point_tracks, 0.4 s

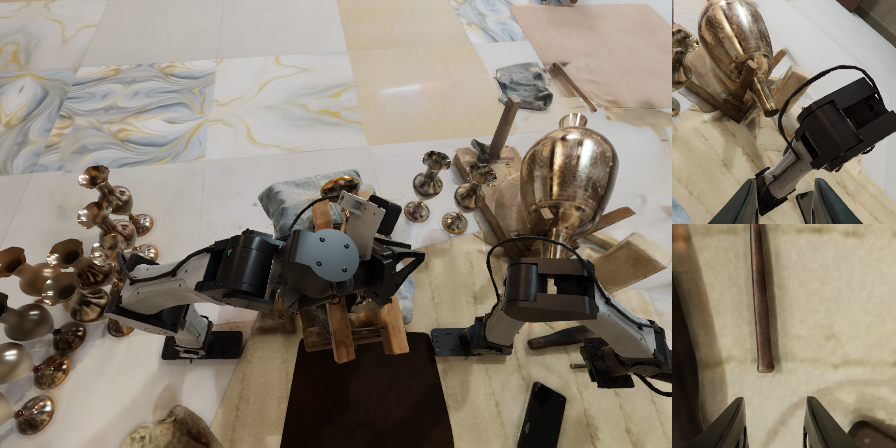R 609 338 804, 25 47 85, 0 88 -48, 28. L 108 44 495, 86 -18 47, 51 33 -80, 26. Camera 942, 1 -51 -86
0: (614.8, 360.0, 0.702)
1: (588.4, 355.6, 0.815)
2: (595.9, 377.4, 0.792)
10: (339.1, 274.4, 0.439)
11: (420.5, 260.4, 0.477)
12: (399.1, 247.7, 0.514)

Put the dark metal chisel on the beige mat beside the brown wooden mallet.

0: (619.3, 359.9, 0.689)
1: (592.2, 356.6, 0.801)
2: (600.6, 378.9, 0.777)
10: (339.1, 274.5, 0.439)
11: (420.2, 260.3, 0.478)
12: (399.2, 247.8, 0.514)
